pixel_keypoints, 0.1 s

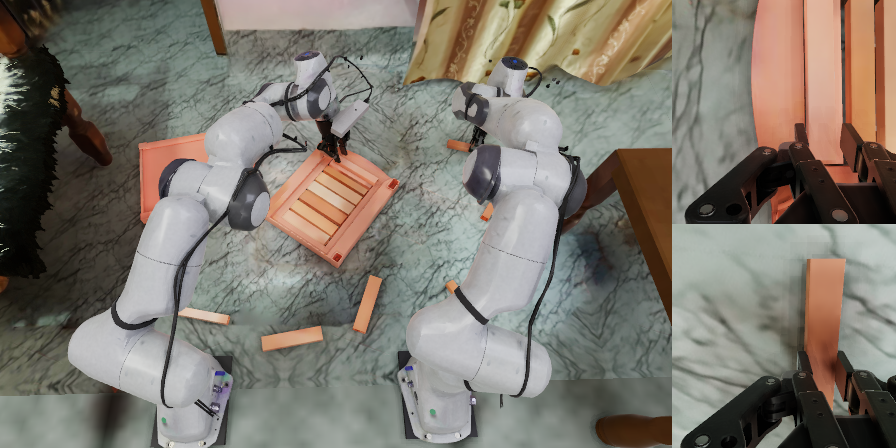R 452 -257 1362, -2 46 89, -25 86 -44, 23. L 15 -216 1298, 27 61 74, -59 71 -38, 32. Camera 1114, 2 -46 -89

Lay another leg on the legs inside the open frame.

R649333461636369460636376467 L491340480490400477510374487
